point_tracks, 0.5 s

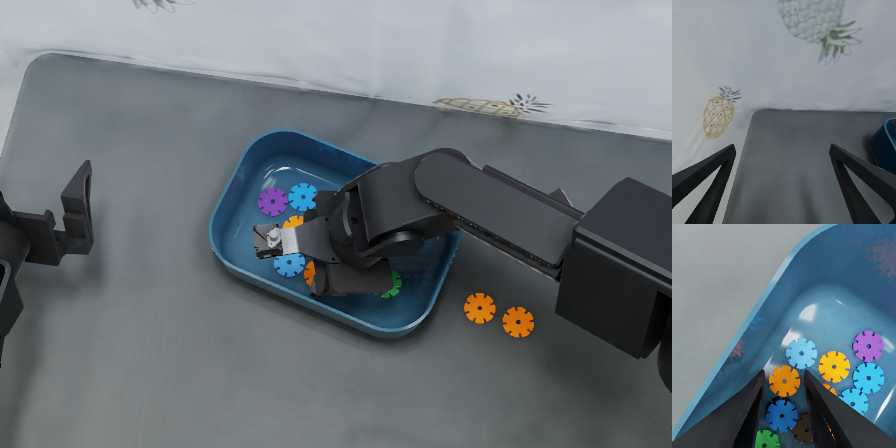R -19 48 1059, -42 37 83, -16 -93 33, 40. L -290 -55 991, 16 -75 65, 99 13 -8, 99. Camera 1030, 0 -33 -94
0: (369.7, 228.6, 0.959)
1: (321.7, 299.0, 1.049)
2: (312.4, 243.6, 1.068)
10: (-13.1, 262.8, 0.913)
11: (94.0, 174.2, 0.986)
12: (-26.0, 158.3, 0.996)

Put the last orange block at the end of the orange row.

0: (369.5, 228.6, 0.959)
1: (320.3, 292.0, 1.051)
2: (313.3, 250.3, 1.066)
10: (-13.0, 262.9, 0.914)
11: (94.0, 174.3, 0.986)
12: (-25.9, 158.2, 0.996)
